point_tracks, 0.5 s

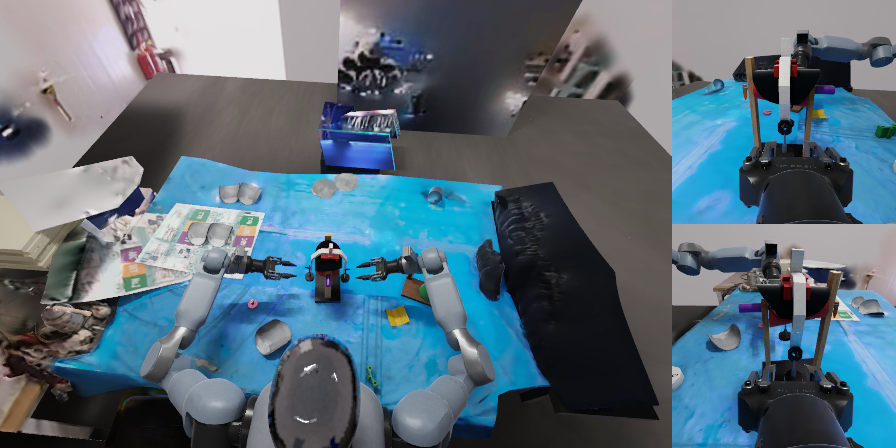R 89 194 1214, -88 22 42, 10 -79 61, 45. L -165 185 1204, 91 18 37, 9 78 -61, 44. Camera 1242, 3 -62 -79
0: (386.9, 267.8, 1.164)
1: (357.8, 279.8, 1.194)
2: (358.7, 265.3, 1.234)
10: (264.0, 266.8, 1.161)
11: (294.3, 277.9, 1.185)
12: (294.2, 263.7, 1.224)

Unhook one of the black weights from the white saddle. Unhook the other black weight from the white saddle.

0: (383.7, 262.9, 1.173)
1: (355.4, 276.0, 1.201)
2: (355.7, 262.0, 1.241)
10: (267.9, 263.6, 1.169)
11: (297.7, 275.5, 1.190)
12: (298.1, 261.5, 1.229)
